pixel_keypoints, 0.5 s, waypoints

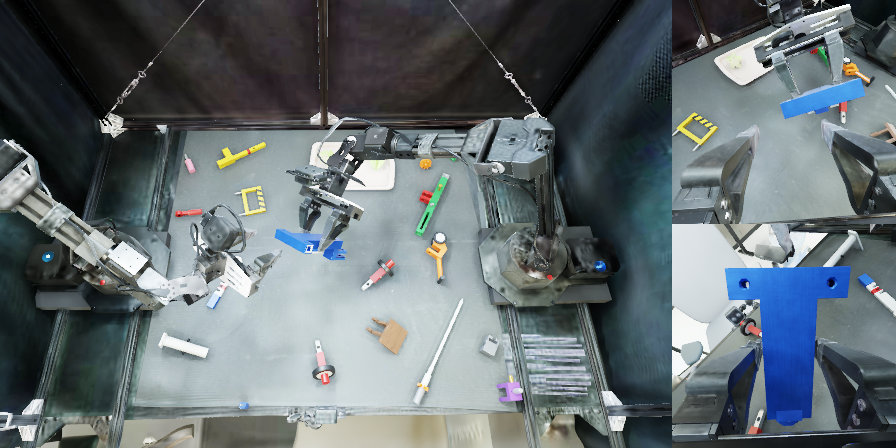R -49 38 876, -43 90 -2, -72 -33 61, 44. L -141 38 827, 62 -37 69, 74 57 -37, 61. Camera 974, 2 -41 -91

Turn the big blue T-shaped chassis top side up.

R505456532483528507476526477 L400598522460552502428525506
